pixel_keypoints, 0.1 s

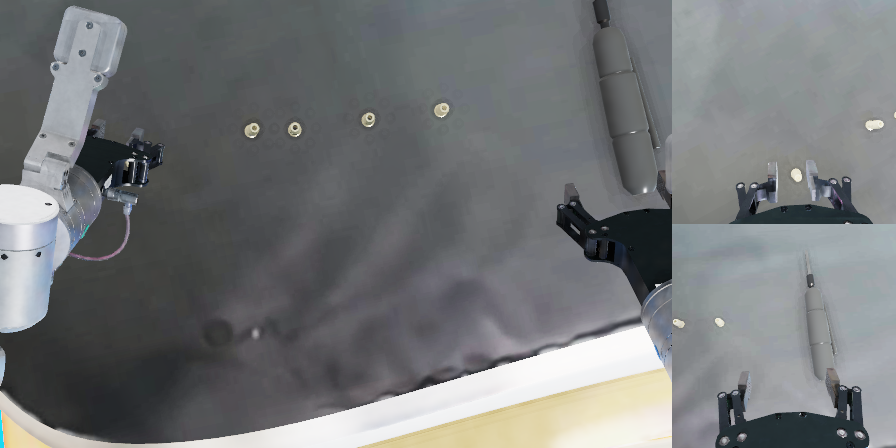R 234 -24 898, -11 -61 79, 99 -14 3, 71. L -194 -76 963, 9 -39 92, 97 22 0, 28. Camera 1776, 0 -31 -95

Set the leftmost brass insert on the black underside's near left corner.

L241439500302394505254376504
